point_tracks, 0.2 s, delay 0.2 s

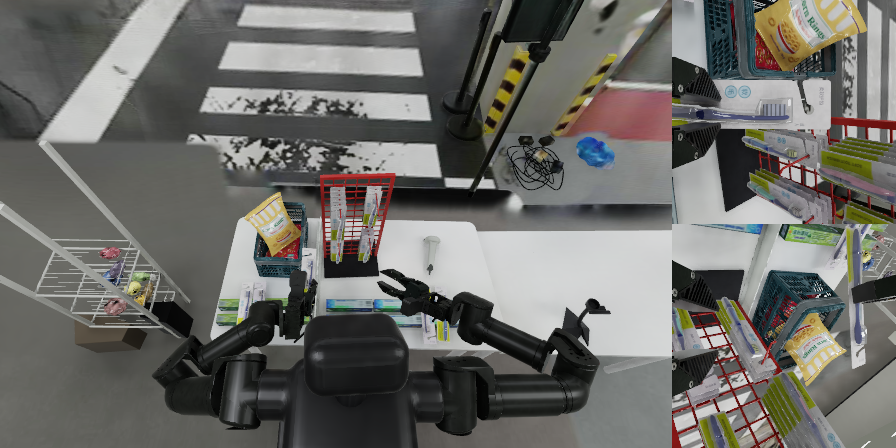R 167 192 1219, -68 -29 67, 18 -96 -22, 36. L -96 211 1214, 12 -30 95, 99 9 -9, 21. Camera 1429, 1 -54 -84
0: (410.2, 291.4, 1.138)
1: (380.8, 284.6, 1.225)
2: (384.1, 270.3, 1.213)
10: (302.0, 300.1, 1.100)
11: (314.7, 283.5, 1.212)
12: (303.5, 282.2, 1.216)

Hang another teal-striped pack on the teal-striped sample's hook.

0: (430.2, 294.0, 1.164)
1: (405.7, 297.9, 1.263)
2: (400.5, 284.8, 1.251)
10: (325.3, 296.8, 1.074)
11: (337.4, 272.7, 1.170)
12: (328.0, 271.1, 1.175)
